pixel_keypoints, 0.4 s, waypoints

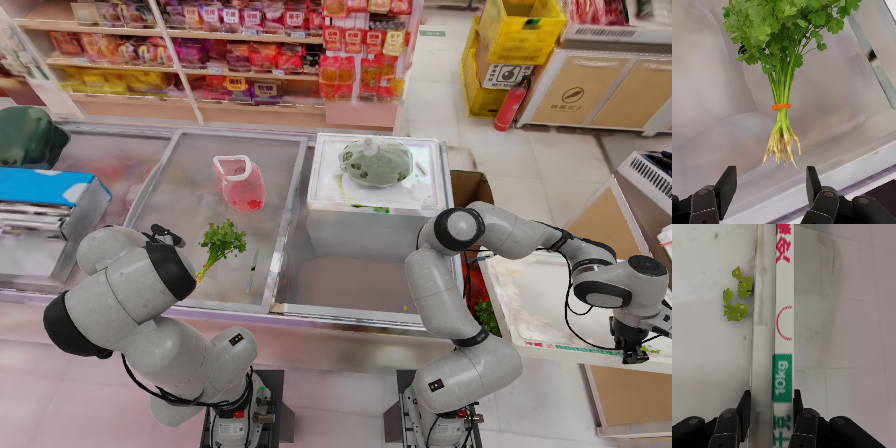R 811 369 975, 30 79 54, -11 59 -80, 37. L -545 154 1204, 13 34 93, 87 42 -28, 61. Camera 1255, -1 -55 -83

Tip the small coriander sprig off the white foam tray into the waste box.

R801679468793717449798727478 L324553500355574499335557501
